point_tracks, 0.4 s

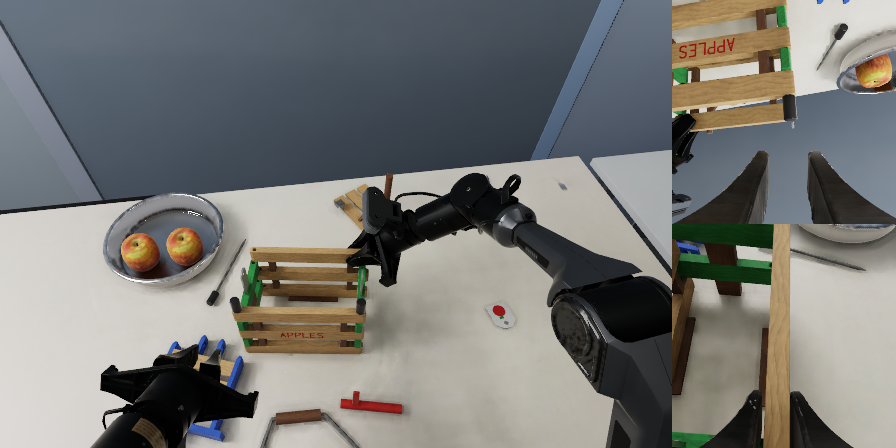R 29 56 760, -74 42 53, 3 -76 64, 12. L -161 165 534, 7 -19 98, -98 -17 3, 23. Camera 746, 0 -65 -76
0: (410.2, 227.6, 0.696)
1: (352.7, 263.9, 0.749)
2: (352.8, 248.8, 0.770)
10: (158.2, 422.1, 0.416)
11: (186.8, 356.6, 0.534)
12: (220.8, 362.9, 0.533)

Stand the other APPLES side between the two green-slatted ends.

0: (407.1, 228.7, 0.696)
1: (349.9, 263.1, 0.751)
2: (349.8, 253.7, 0.764)
10: (158.2, 422.0, 0.416)
11: (186.6, 356.6, 0.535)
12: (221.1, 363.0, 0.533)
